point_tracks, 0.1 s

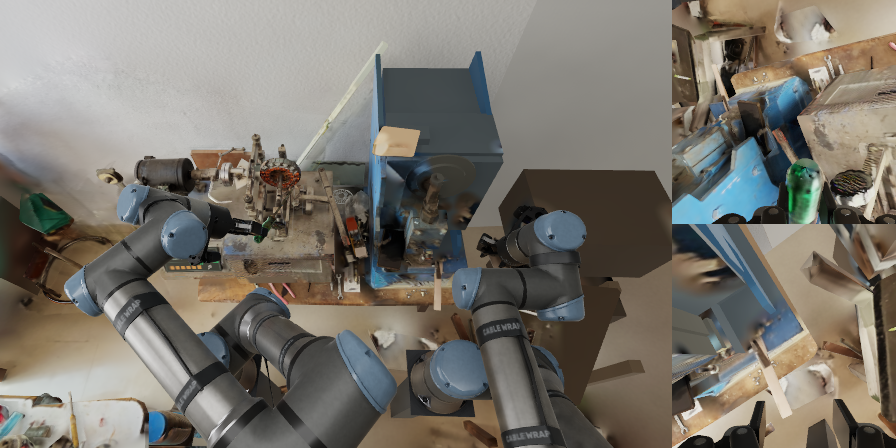R 409 90 941, 2 26 97, 84 52 -16, 49. L -190 20 907, 59 19 78, -80 -2 61, 23. Camera 1244, -2 -52 -85
0: (514.0, 249.9, 0.825)
1: (481.1, 251.5, 0.946)
2: (505.4, 265.7, 0.935)
10: (219.6, 223.0, 0.813)
11: (254.4, 231.8, 0.920)
12: (265.8, 232.4, 0.894)

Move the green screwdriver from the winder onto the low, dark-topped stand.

0: (478.4, 229.4, 0.792)
1: (446.2, 231.4, 0.912)
2: (470.1, 246.8, 0.906)
10: (247.1, 223.2, 0.839)
11: (287.9, 234.9, 0.920)
12: (292.0, 235.3, 0.905)
